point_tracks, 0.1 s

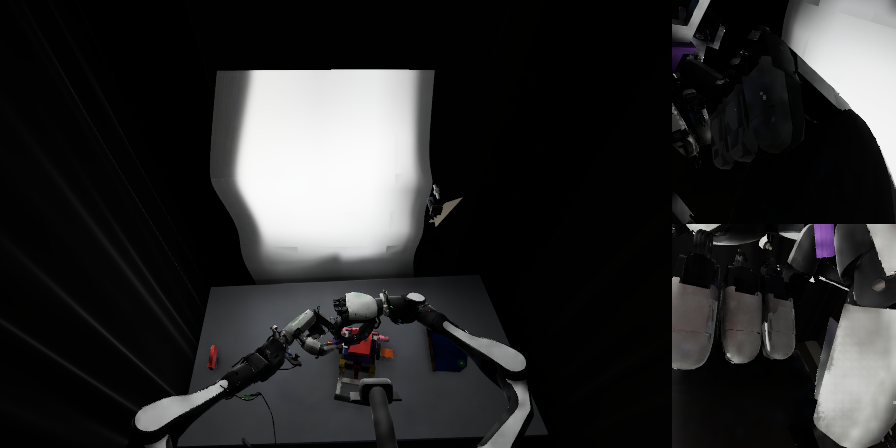R 17 338 940, -49 86 -13, 84 50 20, 12, tips 31 93 73, 33 55 78, 25 75 10, 40 75 -2, 55 74 -17. L -4 345 959, 95 -3 -32, 23 -65 73, 24, tips 35 -99 69, 35 -48 71, 16 -73 11, 31 -72 -3, 44 -72 -18. Camera 1193, -2 -71 -71
0: (361.3, 302.9, 0.955)
1: (337.1, 337.4, 0.937)
2: (346.2, 342.0, 0.943)
3: (0.031, 0.093, 0.073)
4: (0.033, 0.055, 0.078)
5: (0.025, 0.075, 0.010)
6: (0.040, 0.075, -0.002)
7: (0.055, 0.074, -0.017)
10: (298.1, 336.5, 0.998)
11: (336.3, 333.2, 0.975)
12: (332.9, 346.7, 0.943)
13: (0.035, -0.099, 0.069)
14: (0.035, -0.048, 0.071)
15: (0.016, -0.073, 0.011)
16: (0.031, -0.072, -0.003)
17: (0.044, -0.072, -0.018)

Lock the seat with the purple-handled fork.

0: (361.9, 302.3, 0.954)
1: (339.2, 337.5, 0.936)
2: (344.9, 340.5, 0.940)
10: (289.3, 331.0, 0.989)
11: (328.2, 326.6, 0.972)
12: (324.2, 342.4, 0.935)
13: (0.035, -0.098, 0.069)
16: (0.030, -0.072, -0.004)
